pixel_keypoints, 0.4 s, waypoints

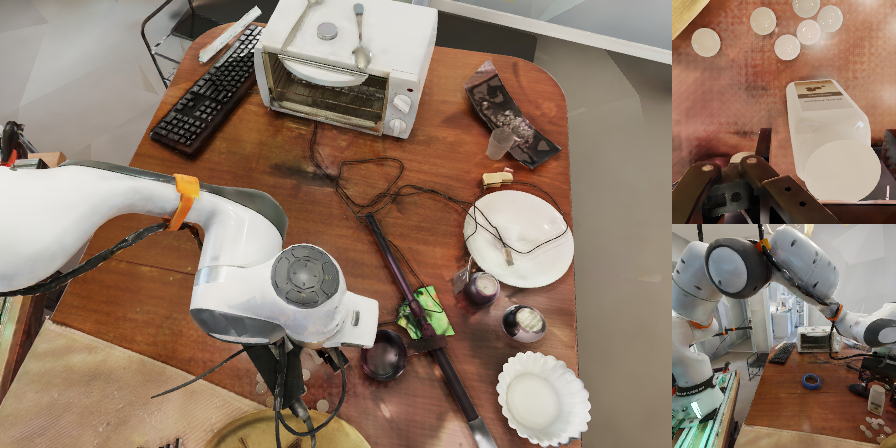R -31 203 749, 0 45 90, -57 -73 37, 71. Camera 836, 0 -45 -89

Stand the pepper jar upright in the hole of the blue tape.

R478649497489692507473655488
